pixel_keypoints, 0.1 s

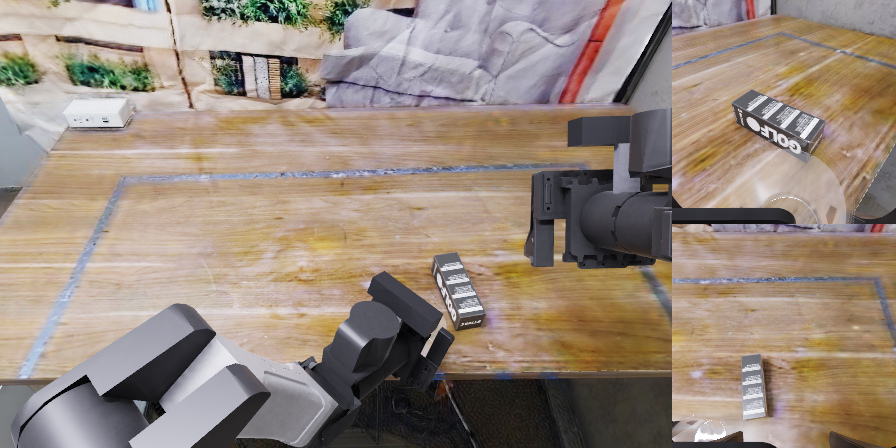R 272 33 533, -1 -8 100, 100 -3 1, 74. L 124 175 672, 67 -24 71, 71 51 -49, 67. Camera 647, -2 -68 -73

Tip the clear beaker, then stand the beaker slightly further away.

R789566500 L533712461595671483570640451
